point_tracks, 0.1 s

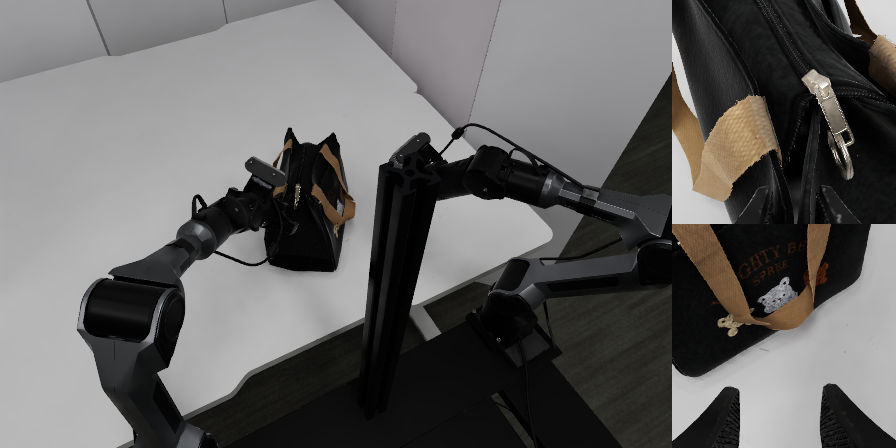R 114 -58 947, -52 10 85, 65 -60 47, 33. L -114 -36 994, 30 -13 95, 85 49 -20, 16. Camera 937, 0 -61 -79
0: (442.3, 182.0, 0.845)
1: (388.7, 201.2, 0.934)
2: (405.5, 184.9, 0.959)
10: (249.9, 212.5, 0.881)
11: (285.8, 210.4, 0.991)
12: (270.4, 201.4, 0.998)

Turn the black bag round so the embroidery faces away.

0: (442.3, 182.0, 0.845)
1: (388.6, 201.4, 0.934)
2: (405.7, 184.8, 0.960)
10: (255.3, 215.1, 0.877)
11: (284.6, 209.9, 0.990)
12: (275.8, 205.5, 0.994)
